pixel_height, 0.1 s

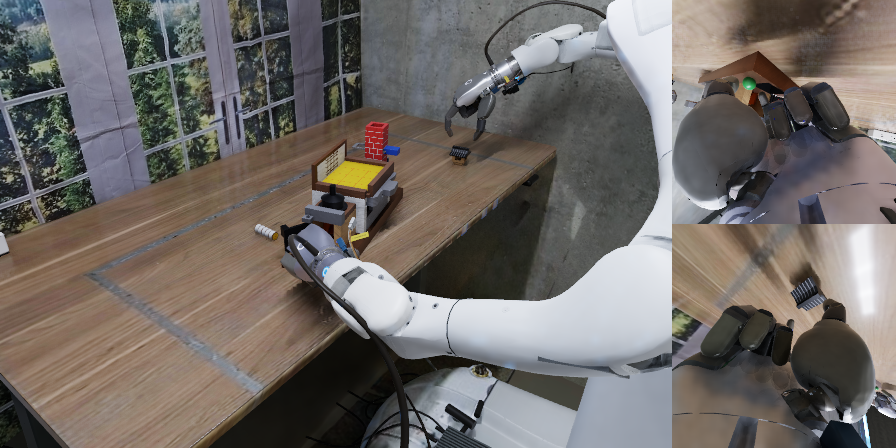R 353 463 1376, 0 100 0, 86 0 -51, 56, tips -76 -127 231, -74 -196 231, -38 -144 129, -10 -143 128, 2 -156 117. L 2 506 817, 30 71 63, -90 1 43, 35, tips -65 142 223, -65 188 224, -30 148 125, -9 148 127, 6 160 114. Camera 550, 0 48 88, 100 0 0

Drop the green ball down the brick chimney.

R465134087500500500502t500499500i500501500m500500500 L339256036500500500499t500500500i500500500
